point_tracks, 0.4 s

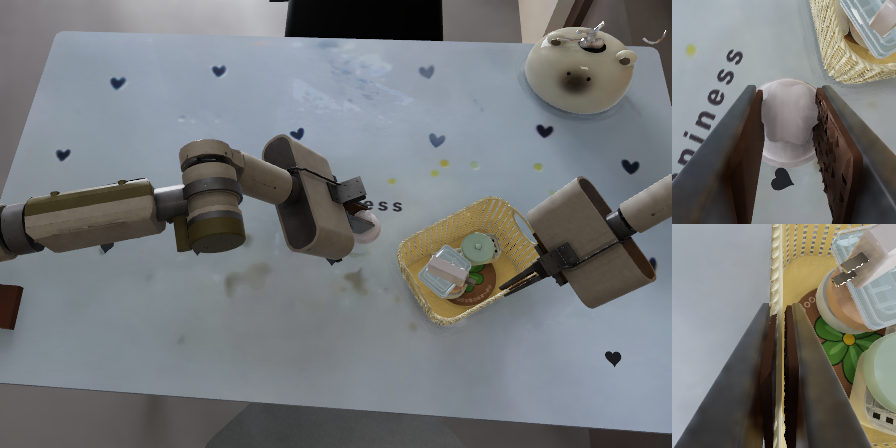R 254 90 777, -57 52 64, -47 -84 27, 2. L 34 -8 774, 54 18 82, 29 87 -39, 21. Camera 849, -5 -39 -92
0: (584.4, 245.2, 0.700)
1: (516.9, 293.2, 0.774)
2: (508.3, 279.6, 0.780)
10: (311.3, 199.7, 0.675)
11: (364.0, 230.8, 0.766)
12: (355.1, 206.0, 0.782)

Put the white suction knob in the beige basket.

0: (584.4, 245.2, 0.700)
1: (516.5, 292.5, 0.775)
2: (508.8, 280.4, 0.780)
10: (417.4, 203.5, 0.652)
11: (457.2, 231.0, 0.745)
12: (449.6, 213.3, 0.756)
